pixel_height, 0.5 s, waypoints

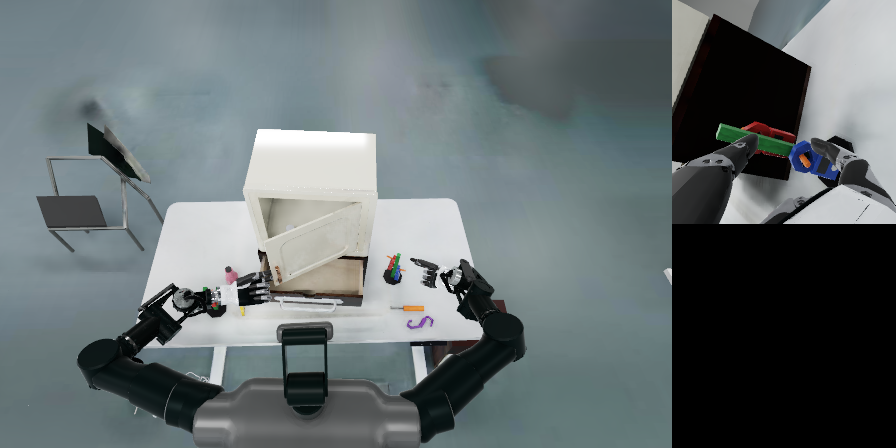R 285 1150 648, -76 31 57, 49 85 20, 41, tips 10 107 204, 8 174 212, -5 121 139, -23 127 137, -41 133 146. L -157 960 505, 77 -60 23, 54 79 27, 16, tips 4 114 199, 6 160 203, 14 120 137, 31 123 129, 49 129 136. Camera 1267, 1 82 57, 100 -1 0

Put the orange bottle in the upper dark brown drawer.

R415262117501499501504t500502500i500499500 L293288307502518508498t500500500i500500500
